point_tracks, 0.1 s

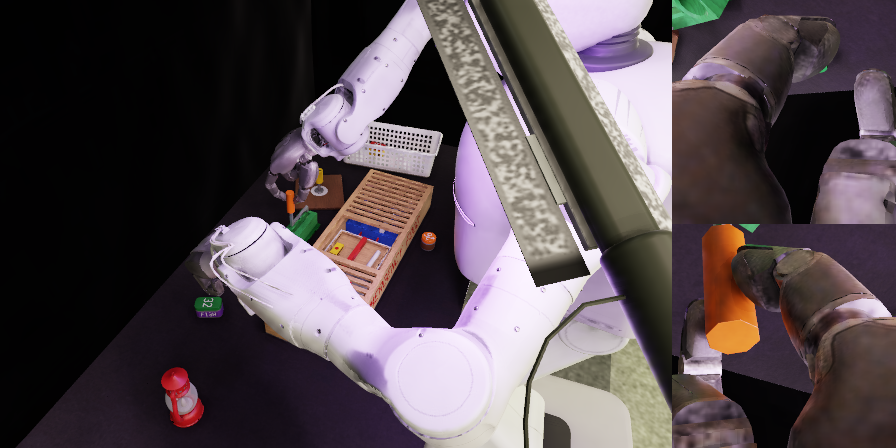R -99 -54 1080, 0 75 67, 87 33 -37, 14, tips -44 -83 196, -43 -105 196, -26 -77 96, -5 -81 91, 14 -87 80. L -182 87 905, 8 49 87, -97 -16 18, 16, tips -40 83 194, -39 105 192, -22 72 103, -2 75 100, 16 82 88. Camera 804, 1 -75 -66
0: (286.6, 152.8, 1.000)
1: (283.8, 196.9, 1.086)
2: (297.0, 201.8, 1.073)
3: (-0.044, -0.083, 0.196)
4: (-0.043, -0.105, 0.196)
5: (-0.026, -0.077, 0.096)
6: (-0.005, -0.081, 0.091)
7: (0.014, -0.087, 0.080)
10: (217.3, 241.6, 0.800)
11: (226.8, 270.1, 0.908)
12: (245.4, 273.6, 0.902)
13: (-0.040, 0.083, 0.194)
14: (-0.039, 0.105, 0.192)
15: (-0.022, 0.072, 0.103)
16: (-0.002, 0.075, 0.100)
17: (0.016, 0.082, 0.088)

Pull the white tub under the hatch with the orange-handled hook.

0: (285.3, 154.0, 0.998)
1: (285.5, 199.1, 1.082)
2: (293.2, 201.9, 1.074)
10: (217.3, 241.6, 0.801)
11: (226.2, 270.0, 0.908)
12: (246.0, 273.8, 0.901)
13: (-0.040, 0.083, 0.193)
